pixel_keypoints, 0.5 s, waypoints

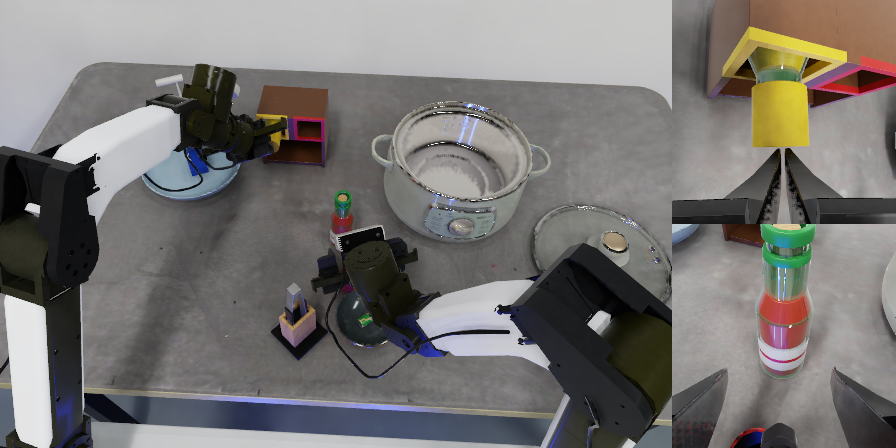R 25 41 794, -26 -38 89, 95 -24 18, 63. L -121 -132 864, 42 7 90, 89 -21 -40, 0. Camera 726, 1 -58 -81

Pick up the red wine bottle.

R535580525487538521536520521 L392366500438387501429392500
